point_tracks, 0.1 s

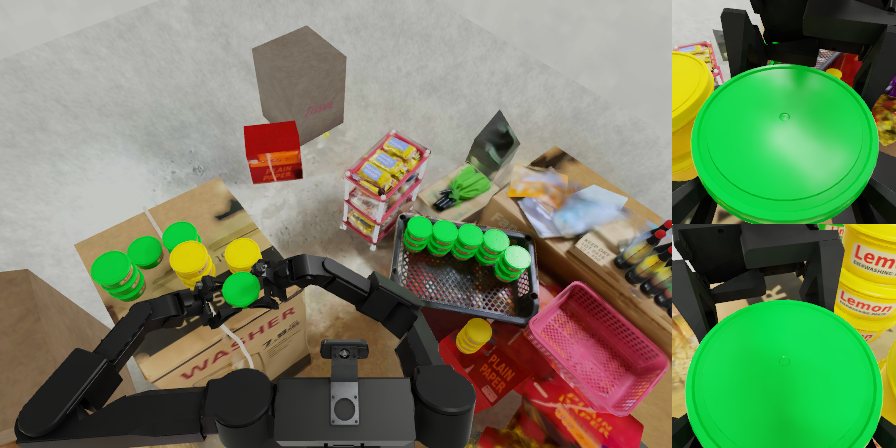R -231 183 1121, -88 38 29, -18 -83 53, 84. L -279 197 1113, 80 -10 59, 45 76 -48, 81. Camera 1124, 2 -54 -84
0: (288.3, 276.1, 1.086)
1: (252.5, 309.0, 1.094)
2: (249.7, 274.1, 1.149)
10: (187.9, 306.7, 1.042)
11: (239.1, 313.0, 1.088)
12: (227.0, 281.7, 1.137)

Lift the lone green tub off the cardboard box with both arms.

0: (288.3, 276.2, 1.086)
1: (252.0, 307.5, 1.094)
2: (249.3, 275.3, 1.145)
10: (188.0, 306.8, 1.041)
11: (240.2, 315.5, 1.084)
12: (226.3, 279.6, 1.139)
